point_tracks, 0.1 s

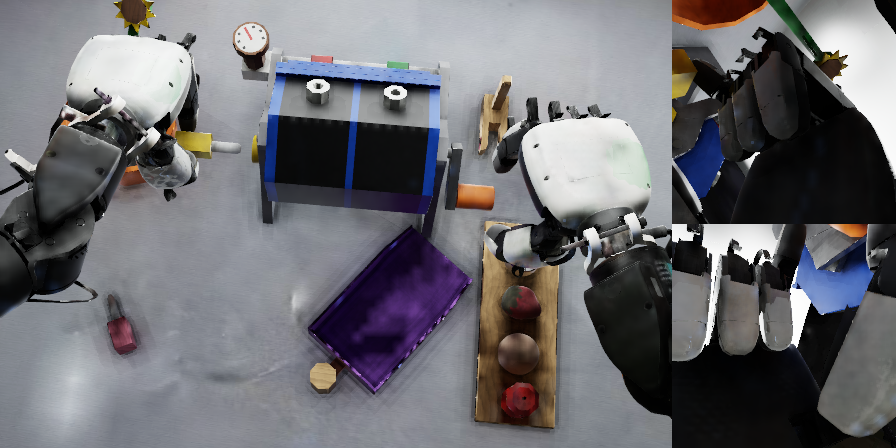R 149 -24 825, -75 0 66, -9 99 -10, 46, tips 43 109 69, 45 38 76, 27 74 5, 40 74 -9, 51 73 -27. L -138 -75 859, 69 22 69, 4 -96 27, 17, tips 36 -94 68, 35 -50 69, 12 -75 5, 24 -76 -10, 38 -78 -26. Camera 890, 0 -27 -96
0: (632.7, 194.1, 0.746)
1: (505.4, 160.5, 0.829)
2: (500.3, 234.1, 0.822)
3: (0.043, 0.109, 0.069)
4: (0.045, 0.038, 0.076)
5: (0.027, 0.074, 0.005)
6: (0.040, 0.074, -0.009)
7: (0.051, 0.073, -0.027)
10: (72.8, 102.9, 0.777)
11: (189.0, 124.9, 0.864)
12: (185.8, 162.0, 0.854)
13: (0.036, -0.094, 0.068)
14: (0.035, -0.050, 0.069)
15: (0.012, -0.075, 0.005)
16: (0.024, -0.076, -0.010)
17: (0.038, -0.078, -0.026)

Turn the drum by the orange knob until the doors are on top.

0: (632.5, 194.3, 0.747)
1: (505.2, 162.2, 0.829)
2: (500.3, 232.7, 0.822)
4: (0.045, 0.037, 0.076)
10: (78.5, 103.3, 0.776)
11: (193.7, 132.7, 0.861)
12: (192.1, 153.0, 0.855)
